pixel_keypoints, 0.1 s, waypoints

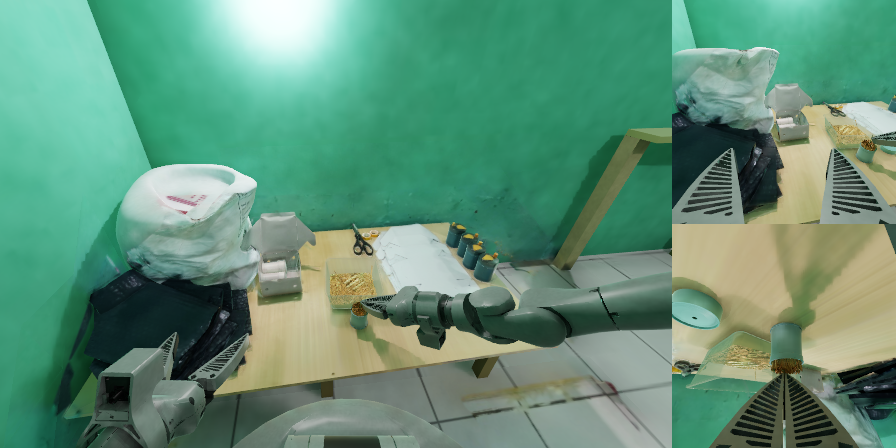R 82 222 749, -64 16 76, -65 41 -64, 0. L -230 212 494, 1 -19 98, 100 1 -1, 119. Base. Camera 678, 0 -84 -54

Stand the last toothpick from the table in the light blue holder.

R564624501532614507525626495 L335752500411674500339673500 B500500501
